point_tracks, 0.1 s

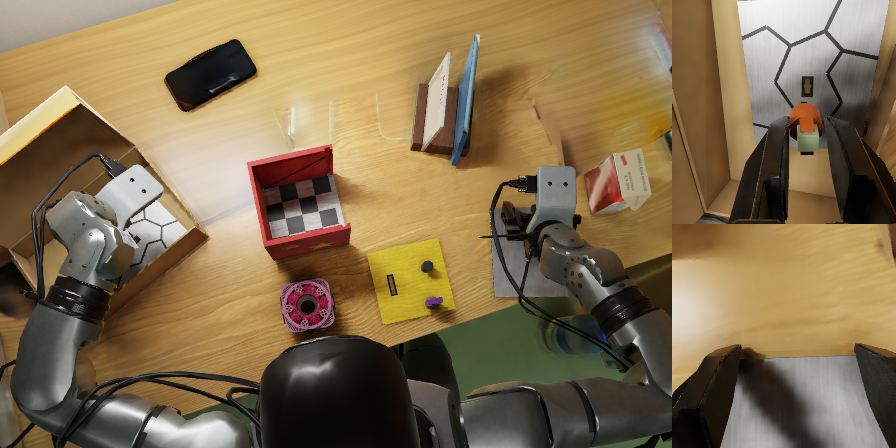R 283 -25 950, 1 -42 91, 100 4 1, 61. L -293 14 877, -5 10 99, 72 70 -3, 17. Camera 942, 0 -19 -98
0: (553.7, 243.3, 0.841)
1: (502.0, 205.6, 0.949)
2: (557.3, 207.7, 0.950)
10: (90.0, 226.0, 0.758)
11: (128.7, 243.8, 0.877)
12: (109.3, 224.6, 0.878)

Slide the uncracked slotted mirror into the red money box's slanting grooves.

0: (553.0, 253.2, 0.841)
1: (503.2, 214.6, 0.951)
2: (558.6, 220.4, 0.951)
10: (90.2, 226.0, 0.758)
11: (124.3, 239.4, 0.877)
12: (113.8, 229.0, 0.878)
